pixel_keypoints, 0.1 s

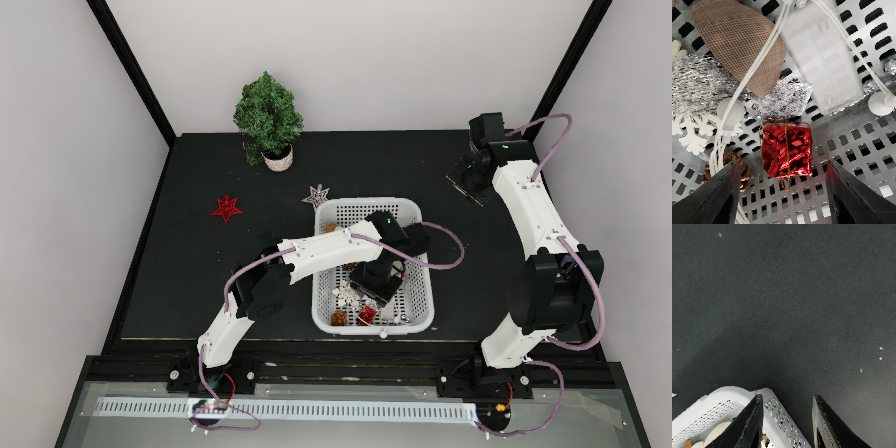R 295 -84 920, 0 12 99, 76 65 -8, 26. L 83 176 911, -4 67 74, 82 45 -37, 45. Camera 941, -4 -54 -84

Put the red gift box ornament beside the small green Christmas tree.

R643428500618438500631454500 L540581500544636499523617496
